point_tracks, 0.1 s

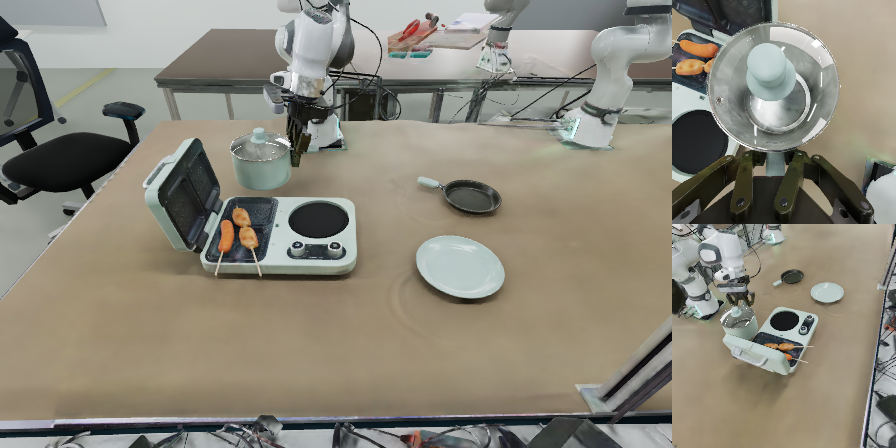R -121 -187 1000, -22 78 58, -36 -62 70, 26. Camera 619, 0 -77 -64
0: (300.2, 117.4, 0.931)
1: (295.5, 162.1, 0.984)
2: (291.0, 154.1, 1.016)

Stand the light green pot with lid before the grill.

0: (291.5, 114.1, 0.951)
1: (285.6, 155.9, 1.011)
2: (284.4, 152.7, 1.026)
